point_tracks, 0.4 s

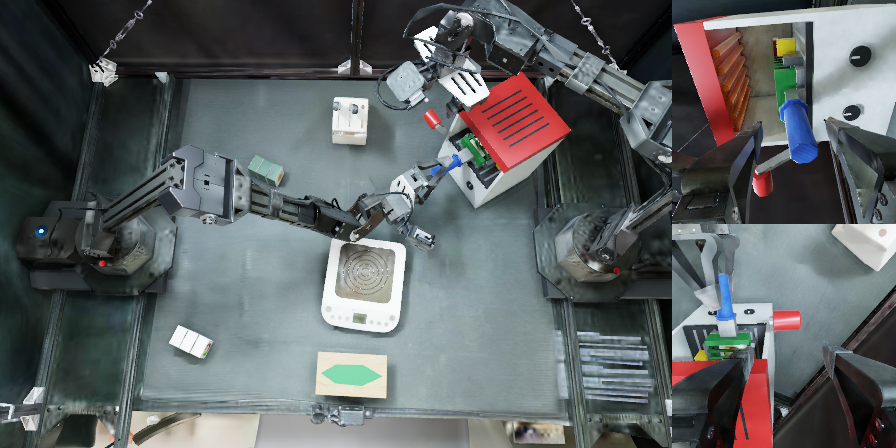R 185 -220 863, -3 32 95, -52 -81 26, 56. L 211 -110 945, 86 -49 17, -2 30 95, 52. Camera 990, 0 -30 -95
0: (457.7, 57.0, 0.750)
1: (452.3, 116.5, 0.854)
2: (427.7, 84.6, 0.873)
10: (392.9, 197.2, 0.925)
11: (440.2, 175.0, 0.979)
12: (448.8, 159.8, 0.910)

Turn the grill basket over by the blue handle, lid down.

0: (457.7, 57.0, 0.750)
1: (452.4, 116.7, 0.854)
2: (427.7, 84.5, 0.873)
10: (396.5, 194.2, 0.932)
11: (446.3, 167.0, 0.961)
12: (448.8, 162.8, 0.942)
